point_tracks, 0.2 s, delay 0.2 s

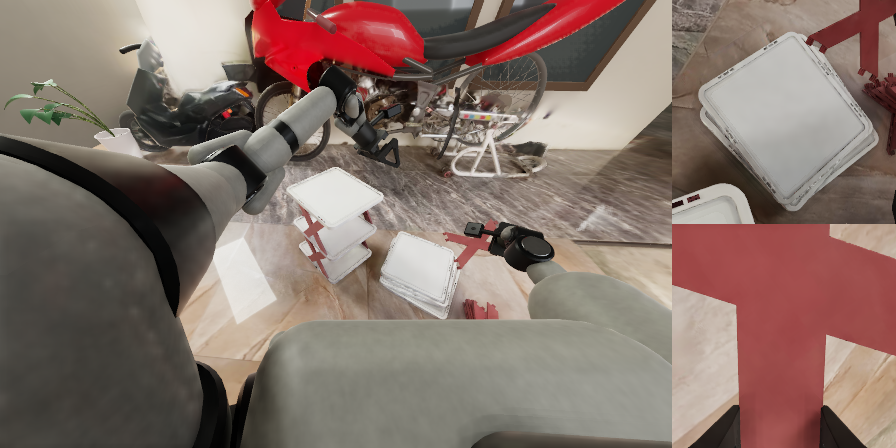R 520 78 639, 34 34 88, 44 -88 17, 29. L 149 -185 578, 70 47 54, 34 45 -83, 89. Base. Camera 751, 0 -70 -71
0: (514.2, 237.6, 0.533)
1: (495.2, 255.0, 0.634)
2: (499.8, 241.2, 0.643)
10: (360.9, 131.0, 0.514)
11: (398.2, 164.3, 0.533)
12: (377.5, 157.4, 0.624)
base: (0.000, 0.000, 0.000)

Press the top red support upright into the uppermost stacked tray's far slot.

0: (493.9, 228.2, 0.563)
1: (487.3, 239.3, 0.662)
2: (488.6, 233.6, 0.664)
10: (360.9, 131.1, 0.514)
11: (398.2, 164.3, 0.533)
12: (377.5, 157.5, 0.624)
base: (0.000, 0.000, 0.001)
